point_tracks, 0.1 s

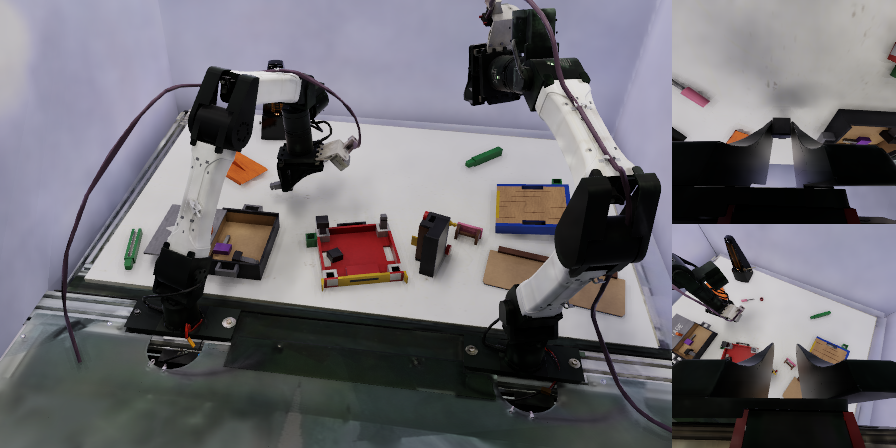R 258 -243 1114, -27 -27 92, 96 -19 22, 34. L -106 -93 1401, 8 78 62, -8 63 -77, 25. Camera 863, 0 -77 -63
0: (512.8, 96.1, 1.003)
1: (463.9, 93.1, 1.108)
2: (490.8, 88.8, 1.120)
10: (282.9, 138.2, 1.326)
11: (288.4, 189.1, 1.383)
12: (291.2, 177.7, 1.419)

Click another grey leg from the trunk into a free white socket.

0: (512.8, 96.0, 1.003)
1: (463.8, 93.1, 1.108)
2: (490.8, 88.8, 1.120)
10: (277.4, 120.5, 1.267)
11: (298.5, 169.1, 1.330)
12: (299.8, 161.0, 1.353)
